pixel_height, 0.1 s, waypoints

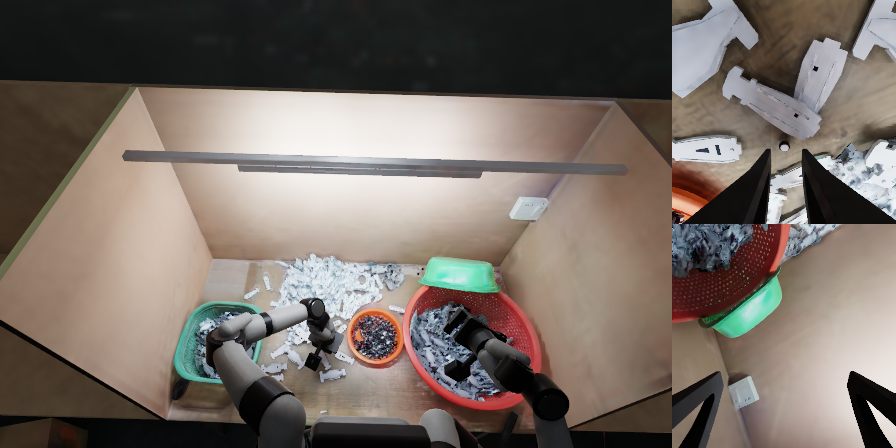R 332 817 366, 0 64 77, -85 -41 34, 89. L -10 1206 445, -1 100 0, -90 -1 44, 22. Camera 1234, 2 77 63, 100 -2 0

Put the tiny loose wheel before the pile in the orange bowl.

L326348019500501499499
